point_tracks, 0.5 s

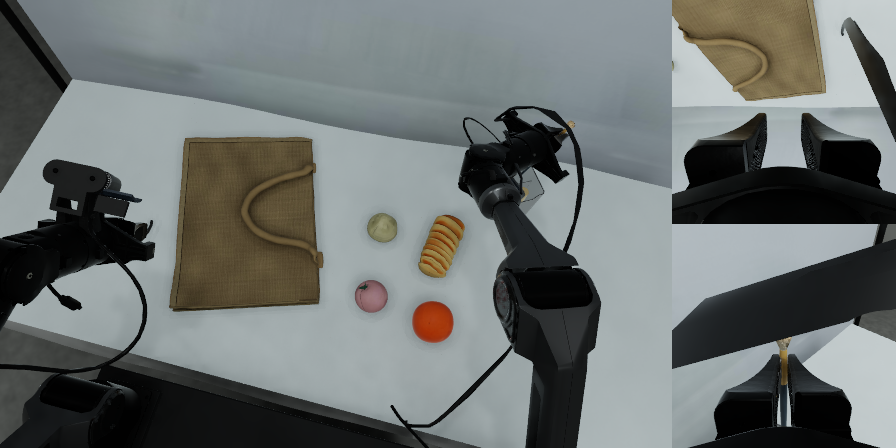R 392 -154 850, 80 -32 52, 51 80 -30, 6. L -285 6 658, 14 -17 97, -97 -21 11, 27. Camera 909, 0 -43 -90
0: (516.6, 153.5, 0.788)
1: (552.5, 131.9, 0.853)
2: (561.9, 142.7, 0.846)
10: (68.4, 247.4, 0.541)
11: (112.8, 225.0, 0.661)
12: (144.5, 232.1, 0.656)

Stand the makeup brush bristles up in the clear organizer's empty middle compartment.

0: (500.6, 172.4, 0.839)
1: (535.6, 151.3, 0.905)
2: (542.5, 159.3, 0.899)
10: (68.3, 247.7, 0.541)
11: (112.5, 225.2, 0.661)
12: (144.6, 232.4, 0.656)
